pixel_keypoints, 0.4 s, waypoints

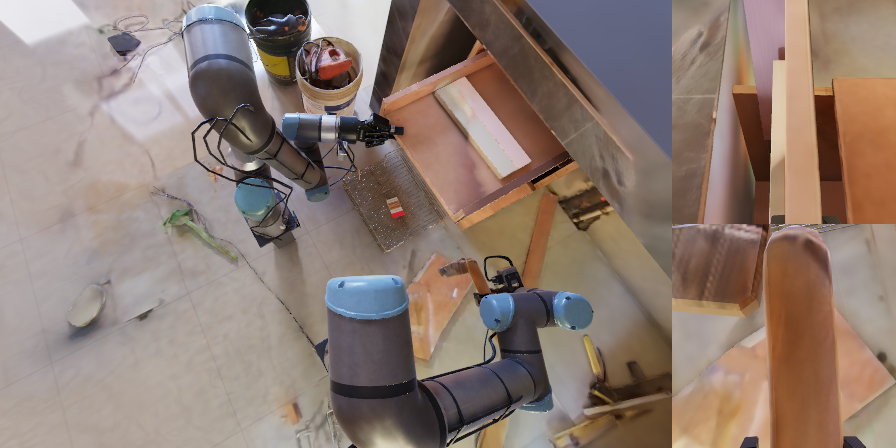R 461 219 872, -6 14 99, 96 -28 9, 43. L 175 -255 790, 100 6 -1, -1 27 96, 19. Camera 1309, 1 -27 -96

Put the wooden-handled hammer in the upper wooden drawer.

R722602302679598332685592330 L519361500561368489562362512
